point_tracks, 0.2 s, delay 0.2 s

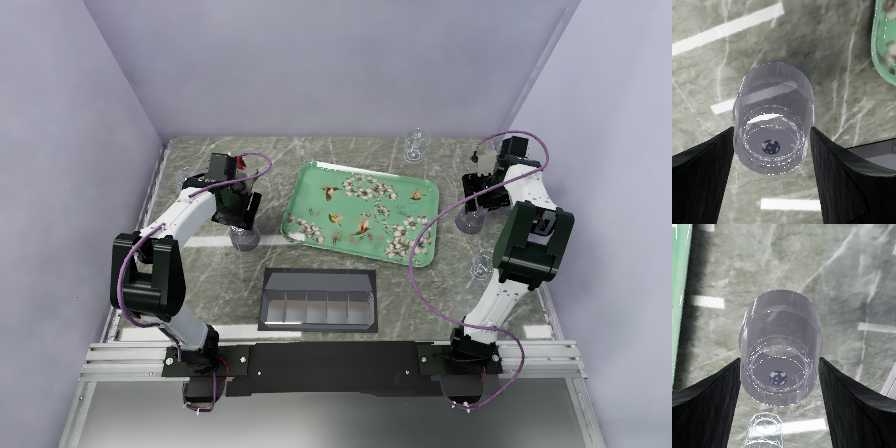R 404 -46 1049, -8 14 99, 99 -13 10, 61. L -261 -2 1008, 10 12 99, 96 25 -13, 59. Camera 948, 1 -52 -86
0: (498.9, 199.1, 0.930)
1: (463.8, 209.6, 1.045)
2: (490.6, 206.1, 1.053)
10: (223.2, 217.2, 0.890)
11: (254.3, 226.9, 1.003)
12: (227.8, 219.7, 1.013)

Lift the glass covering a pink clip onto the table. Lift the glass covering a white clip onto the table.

0: (498.5, 200.2, 0.932)
1: (459.3, 211.0, 1.046)
2: (494.7, 206.5, 1.055)
10: (223.7, 217.8, 0.891)
11: (259.2, 230.1, 1.002)
12: (223.7, 220.2, 1.017)
